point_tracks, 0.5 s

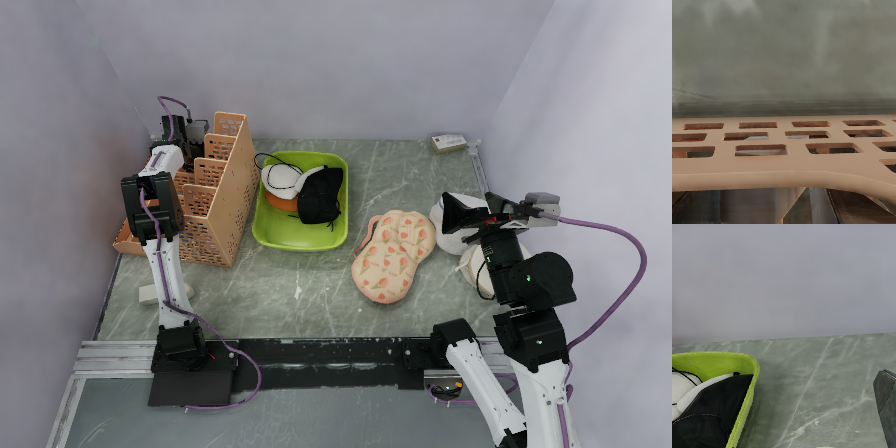R 244 -49 658, -15 -93 33, 95 -4 30, 90. L -413 -180 1174, 14 -13 98, 99 6 -13, 35. Camera 957, 4 -52 -85
0: (488.5, 260.9, 0.619)
1: (443.9, 197.8, 0.641)
2: (494.6, 196.6, 0.675)
10: (189.3, 167.5, 1.056)
11: (217.1, 168.8, 1.170)
12: (201.1, 168.1, 1.177)

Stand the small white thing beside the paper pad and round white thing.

0: (488.5, 261.0, 0.619)
1: (443.9, 197.8, 0.641)
2: (494.6, 196.6, 0.675)
10: (187.6, 166.6, 1.047)
11: (214.8, 168.1, 1.163)
12: (198.4, 167.0, 1.168)
